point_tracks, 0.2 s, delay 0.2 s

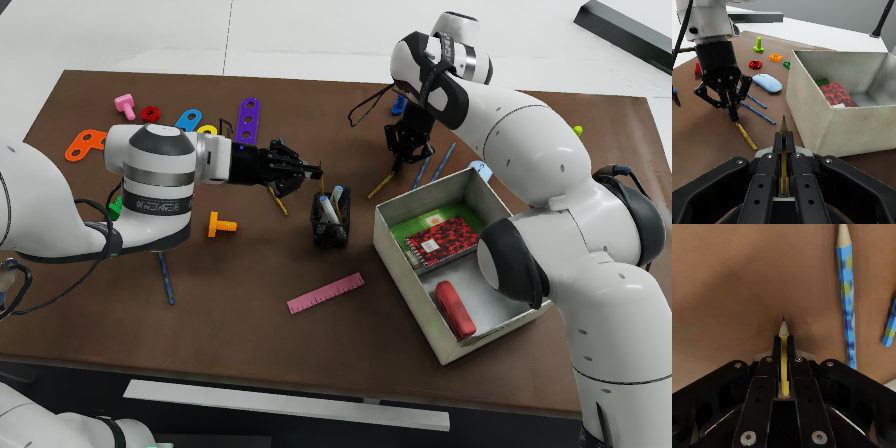R 146 -135 1044, -26 73 63, 74 57 -36, 7. L -39 -96 832, 92 7 39, 19 78 -60, 6. Camera 847, -2 -51 -86
0: (416.9, 122.0, 0.969)
1: (393.3, 163.7, 1.049)
2: (402.3, 169.7, 1.040)
10: (251.6, 165.3, 0.786)
11: (316.3, 177.9, 0.824)
12: (314.0, 168.0, 0.840)

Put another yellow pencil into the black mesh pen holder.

0: (417.5, 119.4, 0.962)
1: (394.9, 162.6, 1.041)
2: (401.6, 167.0, 1.033)
10: (254.4, 179.0, 0.816)
11: (316.6, 189.1, 0.856)
12: (315.0, 181.4, 0.867)
